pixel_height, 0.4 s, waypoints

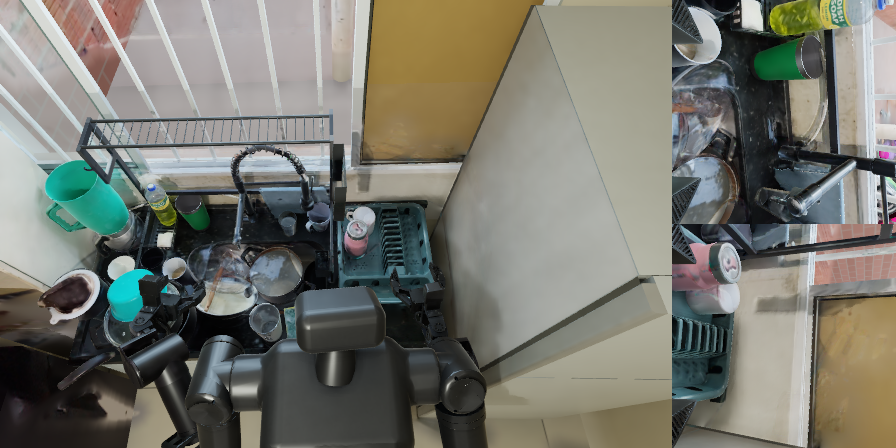R 225 1128 481, -14 29 95, 99 -1 14, 103. L -447 1135 437, 11 56 82, 99 0 -14, 103. Camera 1368, 0 88 48, 100 0 0

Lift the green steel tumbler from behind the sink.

L204241165507455501500
